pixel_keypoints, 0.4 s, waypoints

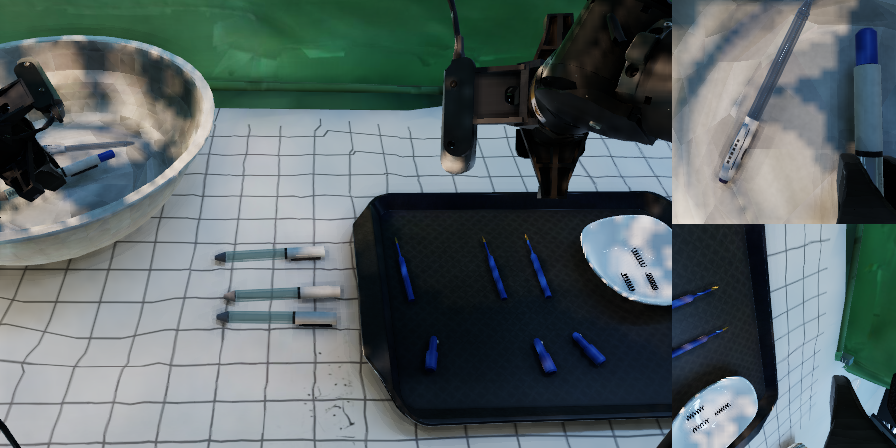R 187 -96 518, 18 -5 98, 2 -100 -6, 25. L -354 -63 700, 23 31 92, 57 73 -38, 13. Camera 518, 3 -67 -74

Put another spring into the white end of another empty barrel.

R755337549722427532735353539 L146370514222443516216426508
